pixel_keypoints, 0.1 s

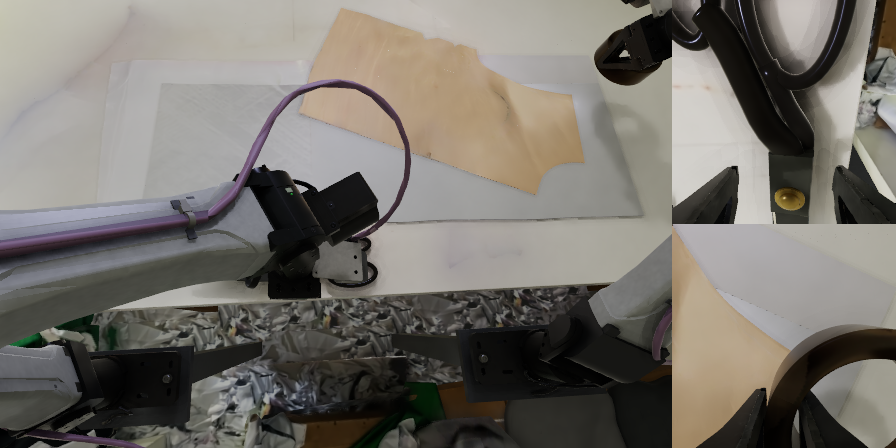R 462 -276 564, -19 -1 98, 90 -40 17, 16. L -57 70 519, -3 30 95, 3 95 -30, 47. Camera 555, 2 -30 -96

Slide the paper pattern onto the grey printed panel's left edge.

R858192500769258502778252498 L450500440464571453458500456
